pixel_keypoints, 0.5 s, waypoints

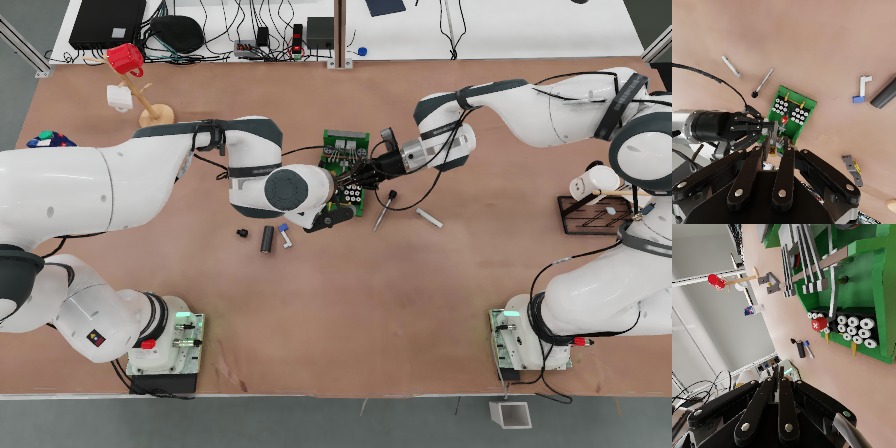R 26 -120 983, -92 31 24, 38 57 73, 5. L -10 -105 901, 20 -14 97, -92 32 24, 26. Camera 1054, -1 -35 -94

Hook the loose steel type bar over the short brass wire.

R549416500509436503511441497 L486441498488445499507434497
